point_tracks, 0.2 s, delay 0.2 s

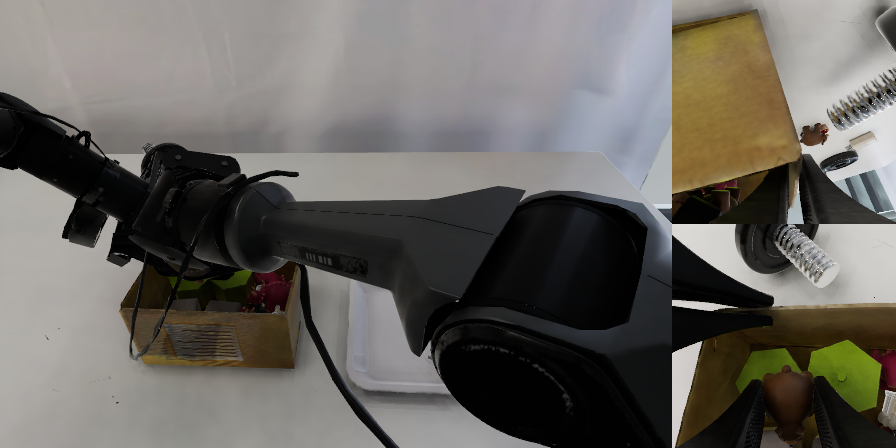R -164 42 544, -21 21 95, 98 11 19, 28. L -195 10 592, 67 48 57, 5 -80 60, 6. Camera 457, -1 -80 -60
0: (191.5, 241.3, 0.430)
1: (180.4, 257.0, 0.540)
2: (221.4, 260.7, 0.549)
10: (101.0, 183.7, 0.523)
11: (191.1, 224.0, 0.600)
12: (186.2, 239.7, 0.584)

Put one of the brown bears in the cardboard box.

0: (194.2, 261.4, 0.444)
1: (183.0, 273.3, 0.553)
2: (219.8, 275.7, 0.562)
10: (101.2, 183.8, 0.524)
11: (190.8, 225.5, 0.599)
12: (186.8, 238.4, 0.586)
